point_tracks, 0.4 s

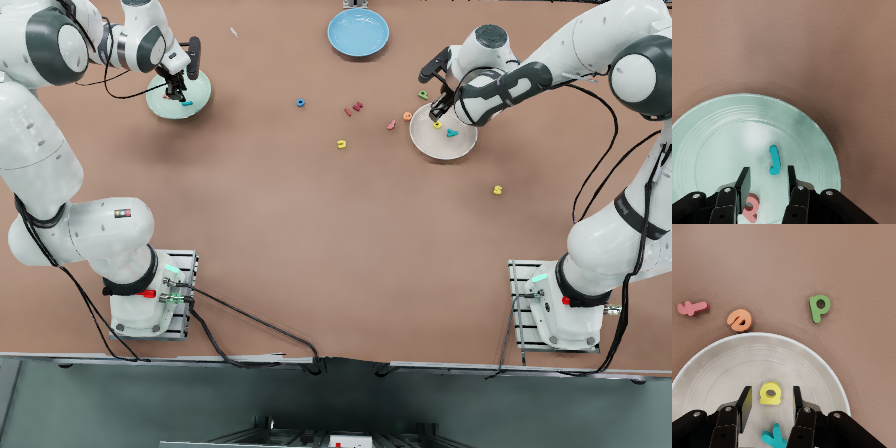R 301 -321 1327, -11 24 96, 70 -67 25, 41. L -461 -391 1364, 0 36 93, 3 93 -36, 38. Camera 1174, -1 -37 -93
0: (454.2, 92.4, 1.212)
1: (432.6, 120.3, 1.320)
2: (446.1, 107.5, 1.335)
10: (168.2, 65.8, 1.252)
11: (181.0, 101.3, 1.353)
12: (182.8, 85.2, 1.374)

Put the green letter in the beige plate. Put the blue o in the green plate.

0: (440.4, 59.3, 1.221)
1: (424.9, 94.1, 1.325)
2: (436.8, 80.5, 1.342)
10: (214.5, 57.9, 1.220)
11: (226.2, 95.5, 1.320)
12: (224.1, 78.3, 1.342)
